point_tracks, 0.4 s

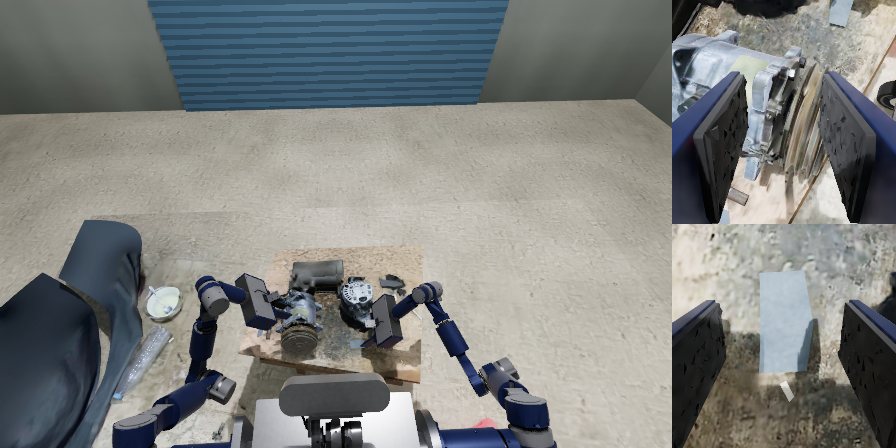R 101 400 1231, -50 62 61, -6 -73 68, 47. L -162 274 1102, 54 39 75, 39 67 -63, 30. Camera 1230, 0 -68 -73
0: (384.4, 322.4, 1.158)
1: (365.6, 346.7, 1.208)
2: (363.4, 328.6, 1.255)
10: (258.0, 302.3, 1.012)
11: (287.1, 317.6, 1.086)
12: (282.4, 304.5, 1.117)

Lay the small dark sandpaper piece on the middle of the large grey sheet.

0: (383.3, 325.3, 1.179)
1: (365.1, 349.2, 1.230)
2: (362.9, 331.1, 1.276)
10: (258.0, 302.3, 1.012)
11: (287.1, 317.6, 1.086)
12: (282.4, 304.4, 1.117)
